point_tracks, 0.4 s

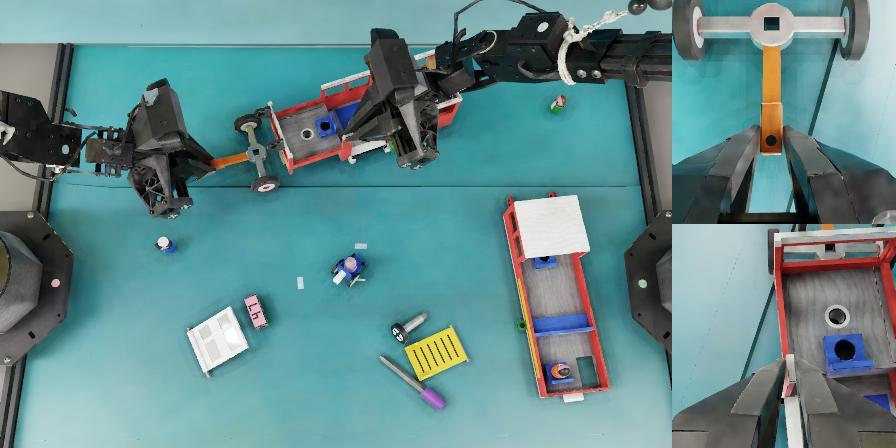R 21 -118 782, -76 35 55, -27 -94 21, 4. L -178 -84 834, 65 2 76, 29 92 -27, 12. Camera 809, -1 -29 -96
0: (429.5, 91.2, 0.716)
1: (354.6, 142.4, 0.780)
2: (349.5, 125.8, 0.785)
10: (130.1, 154.5, 0.742)
11: (211.0, 173.7, 0.829)
12: (205.7, 153.5, 0.838)

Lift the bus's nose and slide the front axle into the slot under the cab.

0: (429.5, 91.2, 0.716)
1: (354.2, 141.0, 0.780)
2: (349.9, 127.1, 0.784)
10: (137.5, 161.3, 0.735)
11: (216.9, 174.1, 0.824)
12: (212.8, 161.5, 0.830)
